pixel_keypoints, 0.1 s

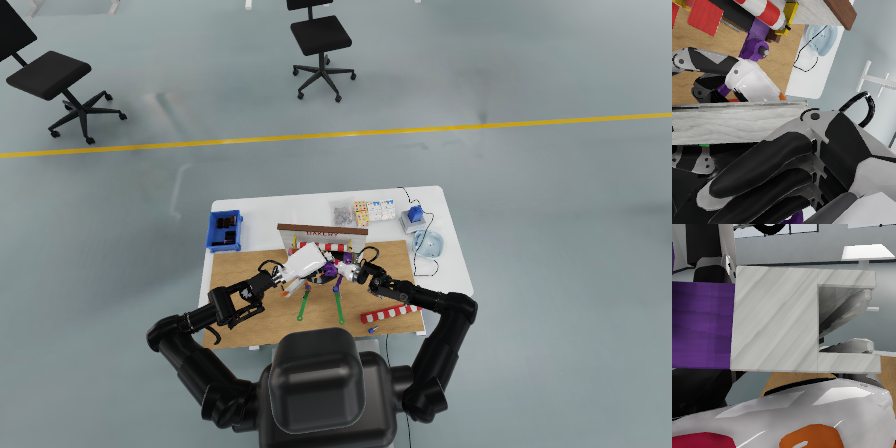R -98 172 1030, -91 41 -4, -37 -76 53, 32, tips -25 118 189, -27 169 196, -32 130 140, -50 131 137, -69 135 136. L -19 134 977, 64 23 73, 68 -61 -40, 22, tips 25 125 189, 26 169 194, 33 132 138, 50 134 137, 68 137 134. Camera 1314, 0 -49 -87

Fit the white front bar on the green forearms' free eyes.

R502554500473585503469569498t500500500i500500500 L467554500496560505492564496t500500500
